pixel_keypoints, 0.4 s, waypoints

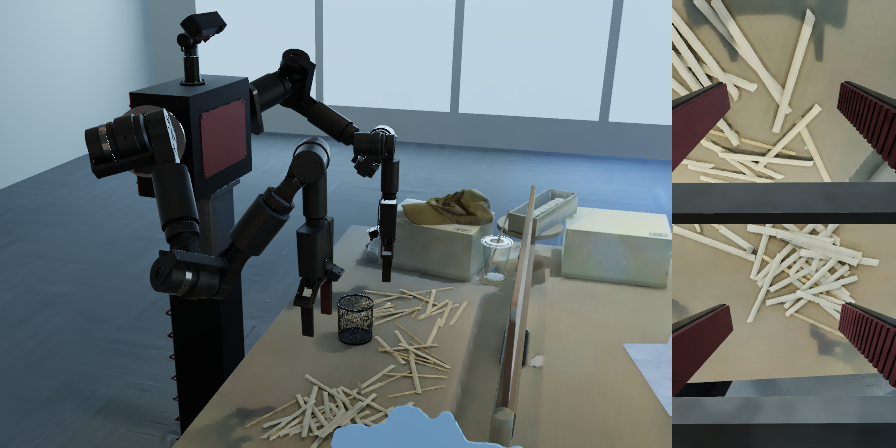R -37 203 1497, 1 93 36, -36 34 -87, 86. L 138 138 2012, -1 94 33, 11 -32 94, 86. Camera 885, 0 -94 -34

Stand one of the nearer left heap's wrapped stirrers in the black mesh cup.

R481569500 L546526507549575507540598510
